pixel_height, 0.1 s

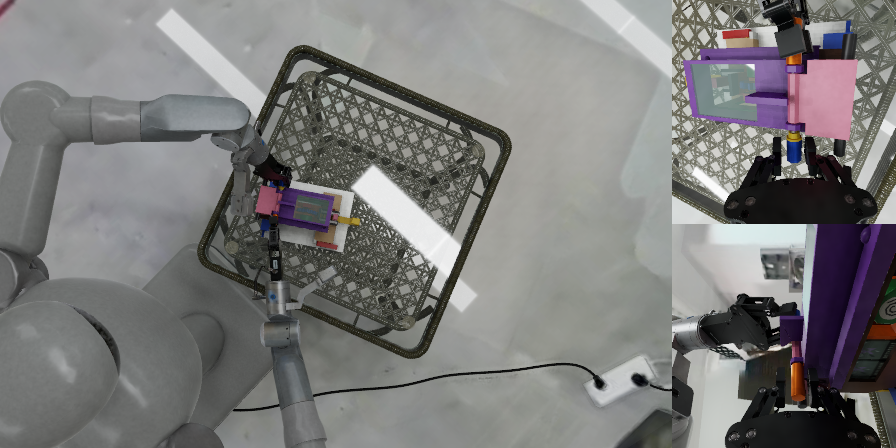R -145 1348 138, -7 0 100, 0 100 0, 21. L -129 1341 235, 29 92 -27, -92 35 19, 22. Camera 1491, 0 99 10, 100 0 0

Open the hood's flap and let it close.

R274229142500499500499 L279179161500500500499
